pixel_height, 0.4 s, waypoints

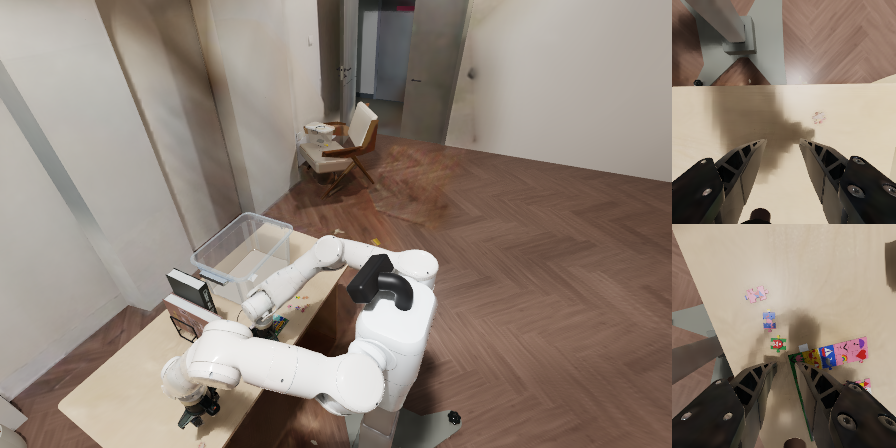R -266 1144 700, 0 100 1, -72 0 69, 28. L -409 1097 432, 0 100 0, -47 0 -88, 39. Camera 1169, 0 61 79, 100 0 0

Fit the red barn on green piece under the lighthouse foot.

R267349021500503500499 L207414072500500500501
